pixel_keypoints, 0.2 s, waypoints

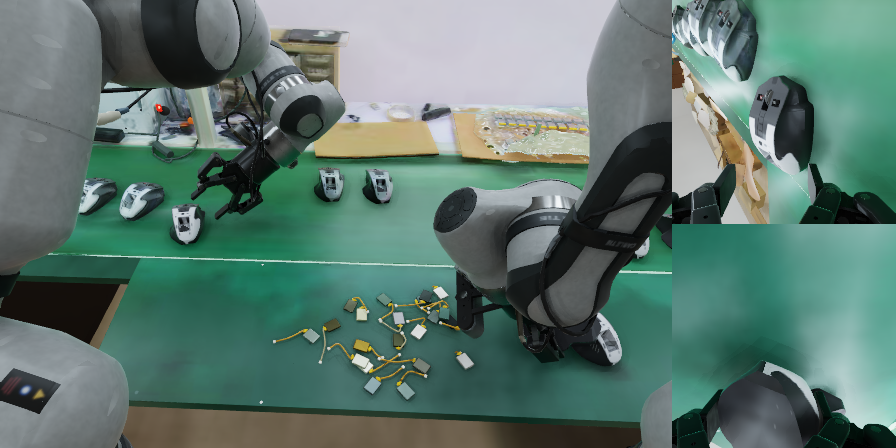R 370 187 723, 62 59 51, 17 -75 64, 75. L -272 -38 892, -77 62 14, 57 59 57, 64. Camera 647, 0 -73 -68

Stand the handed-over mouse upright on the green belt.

R695583453726664474721618441 L420391466396469472365437478
